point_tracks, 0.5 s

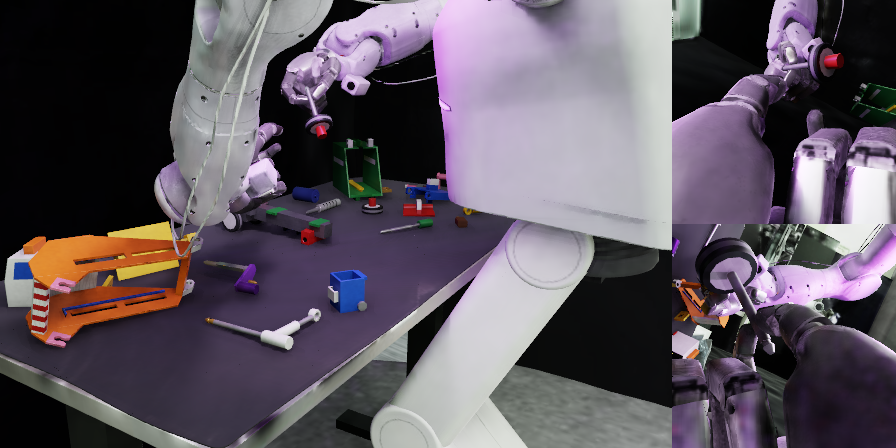R -46 -223 1095, 14 62 -77, 91 -38 -14, 5, tips -34 -88 193, -32 -99 192, -18 -75 99, 1 -78 91, 19 -87 80. L -93 -134 989, 67 -56 48, -14 54 83, 31, tips -44 76 197, -43 116 198, -17 75 101, 3 76 93, 21 82 84. Camera 338, 0 -97 -26
0: (303.2, 68.1, 1.187)
1: (303.2, 100.5, 1.096)
2: (316.3, 94.6, 1.093)
3: (-0.034, -0.088, 0.193)
4: (-0.032, -0.099, 0.192)
5: (-0.018, -0.075, 0.099)
6: (0.001, -0.078, 0.091)
7: (0.019, -0.087, 0.080)
10: (219.9, 179.8, 0.930)
11: (276.4, 150.3, 1.010)
12: (278.4, 129.3, 0.967)
13: (-0.044, 0.076, 0.197)
14: (-0.043, 0.116, 0.198)
15: (-0.017, 0.075, 0.101)
16: (0.003, 0.076, 0.093)
17: (0.021, 0.082, 0.084)

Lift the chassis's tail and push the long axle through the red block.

0: (303.1, 68.1, 1.187)
1: (304.6, 99.8, 1.096)
2: (314.9, 95.2, 1.093)
10: (239.5, 189.2, 0.959)
11: (289.3, 152.2, 1.035)
12: (290.2, 132.8, 0.990)
